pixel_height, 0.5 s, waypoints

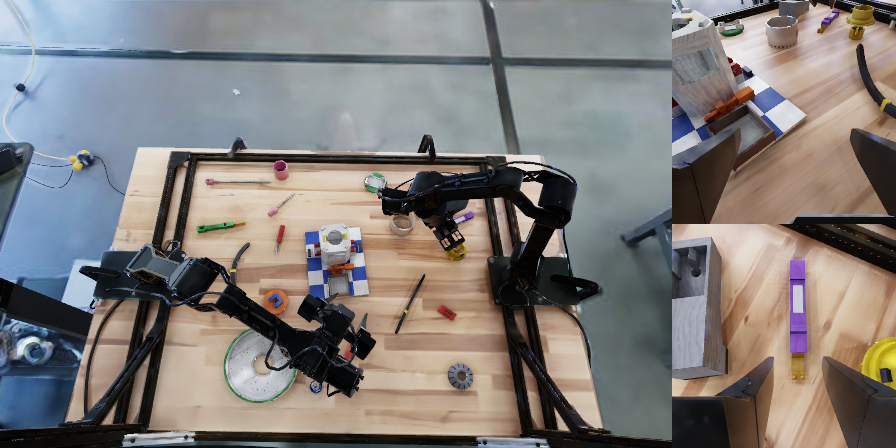R 288 965 458, 44 87 22, 43 1 -90, 33. L 39 957 226, 46 49 74, 82 7 -56, 79. Camera 1024, 1 91 42, 100 -1 0

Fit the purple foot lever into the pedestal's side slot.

R445226019499500500501 L349307068500500500501
